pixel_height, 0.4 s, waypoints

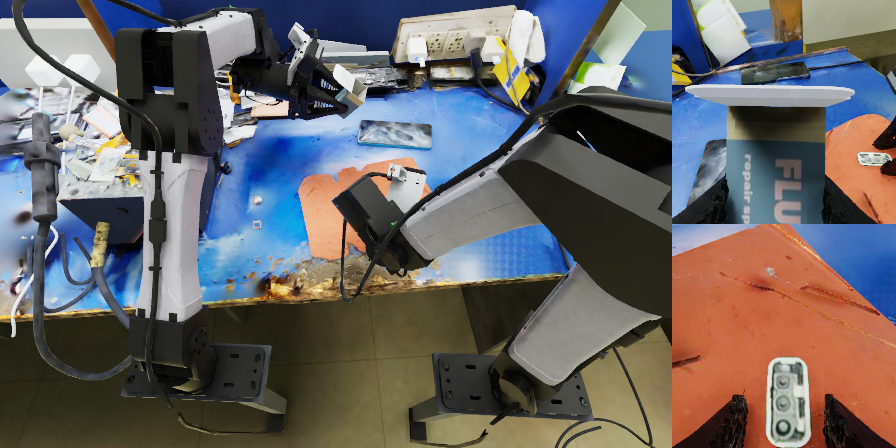R 103 546 367, 24 63 74, 95 0 -31, 40. L 1 408 518, 96 22 -18, -20 9 -98, 37. Camera 562, -2 85 53, 100 3 0

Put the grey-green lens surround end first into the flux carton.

R398213013498499500474 L343100153500500500497
